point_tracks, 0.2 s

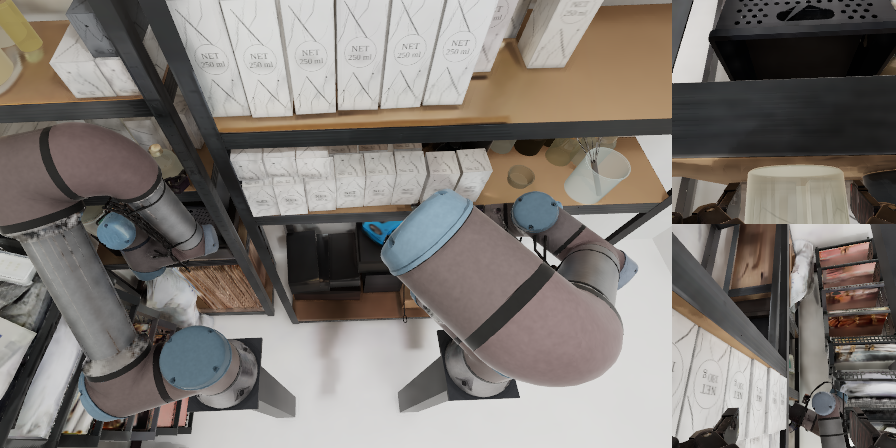R 181 -1 914, -90 3 43, -21 85 -49, 87. L -490 -151 1088, 2 -57 82, -100 -1 2, 87. Camera 876, -2 -50 -86
0: (460.6, 221.9, 0.862)
1: (412.0, 205.5, 0.940)
2: (407.2, 242.4, 0.887)
10: (151.4, 193.0, 0.990)
11: (151.0, 172.3, 1.089)
12: (187.2, 172.5, 1.087)

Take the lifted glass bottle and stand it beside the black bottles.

0: (460.7, 221.9, 0.861)
1: (412.1, 205.5, 0.940)
2: (407.2, 242.5, 0.887)
10: (142.5, 203.4, 0.947)
11: (142.8, 180.9, 1.047)
12: (180.6, 181.1, 1.044)
